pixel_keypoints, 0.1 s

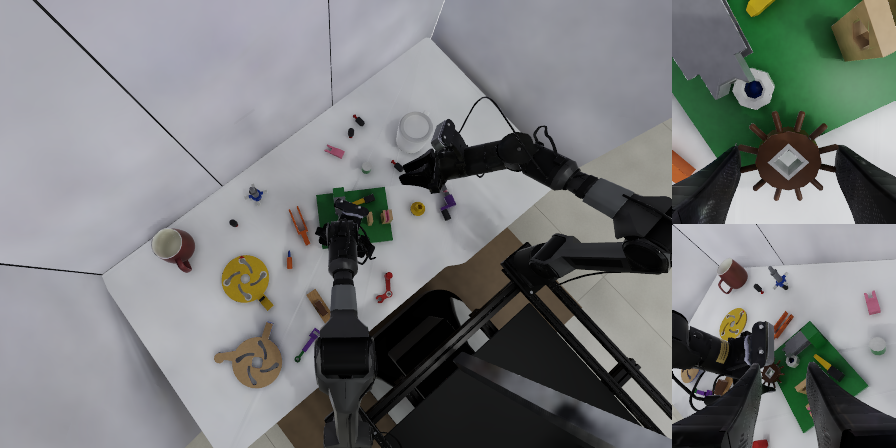R 156 -109 804, -83 11 55, 33 -69 64, 32. L 23 47 984, 4 12 99, 94 32 -8, 69. Camera 1022, 0 -20 -98

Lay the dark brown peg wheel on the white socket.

R627408500569436500574414500 L508519501522531501495517500
